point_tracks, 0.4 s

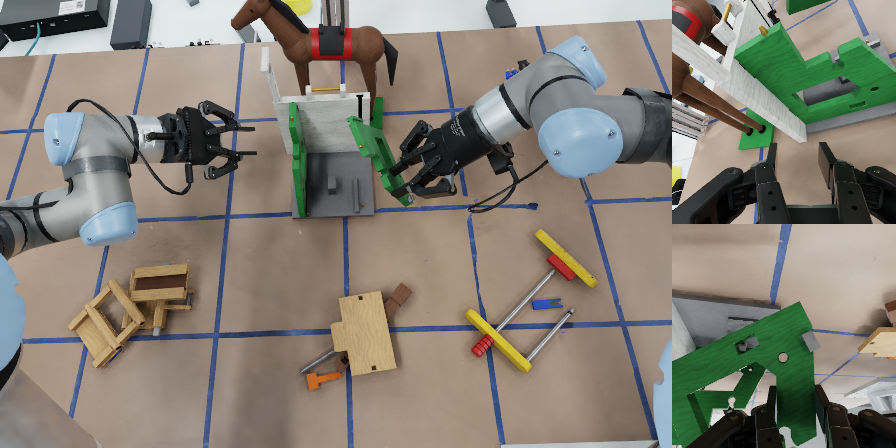R 102 -70 730, -70 44 56, 22 88 -41, 35. L -166 -157 820, 73 -12 67, 5 99 12, 39. Camera 791, -5 -40 -91
0: (457.1, 143.7, 0.662)
1: (391.7, 168.8, 0.741)
2: (400.9, 196.4, 0.718)
10: (187.5, 140.7, 0.740)
11: (249.6, 157.2, 0.823)
12: (247.3, 125.6, 0.816)

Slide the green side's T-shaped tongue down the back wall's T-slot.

0: (437.4, 138.0, 0.704)
1: (366.3, 155.0, 0.737)
2: (366.9, 161.6, 0.722)
10: (187.4, 140.7, 0.740)
11: (249.5, 157.3, 0.823)
12: (247.2, 125.5, 0.816)
